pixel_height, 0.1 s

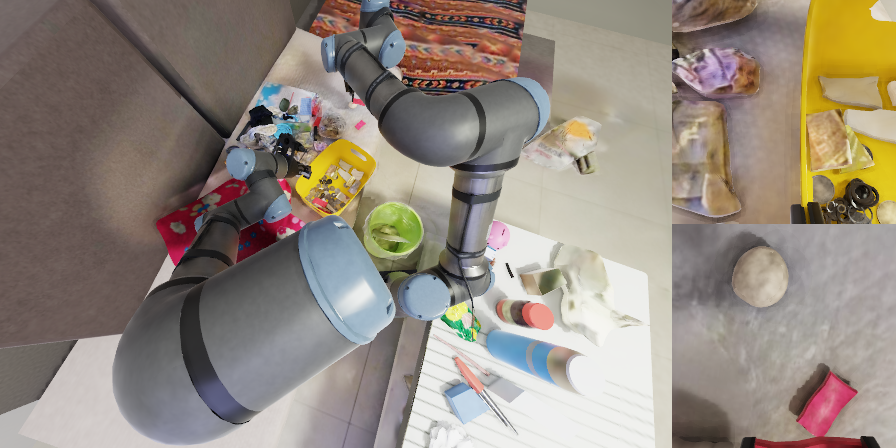R 114 663 734, 0 100 0, 98 0 -18, 51. L -89 684 422, 43 78 45, 81 -11 -58, 4. Camera 785, 3 96 28, 100 -3 0

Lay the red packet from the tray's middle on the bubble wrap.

R370101052500509500460 L308168101500500500496
